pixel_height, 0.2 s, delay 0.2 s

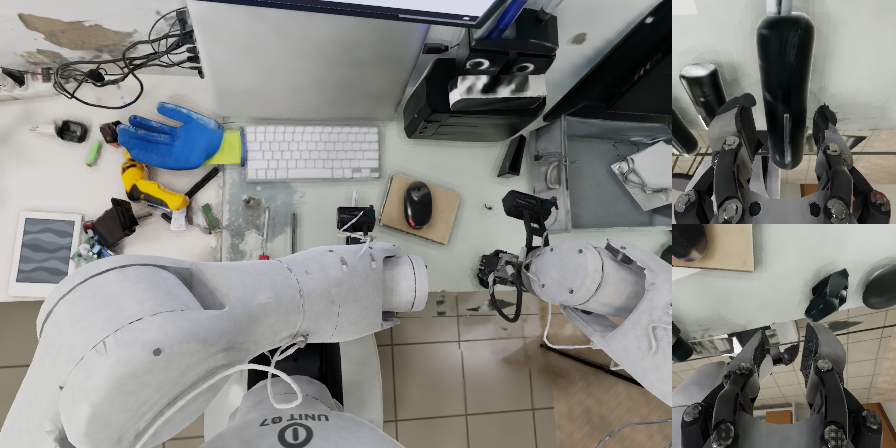R 363 640 -7, 2 100 8, 97 0 -23, 35. L 125 735 -19, 0 100 5, 100 0 1, 51. Camera 757, 12 99 10, 99 -12 0

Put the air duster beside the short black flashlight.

R490265117500500500501 L358271068500500500501
